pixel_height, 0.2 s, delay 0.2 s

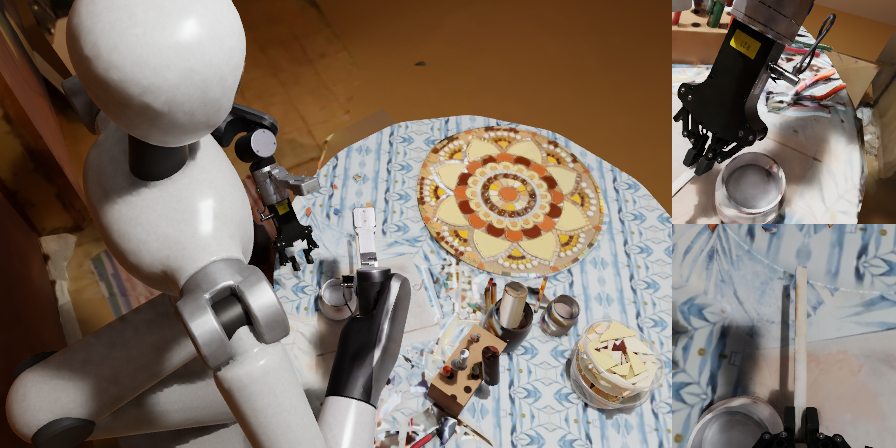R 50 1128 580, -4 83 55, 100 1 7, 8. L -75 1100 603, 36 64 -68, -76 -22 -61, 27. Camera 1208, 0 85 53, 100 0 0

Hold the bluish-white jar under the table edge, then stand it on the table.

R373255069500510499492 L319284096490496491499
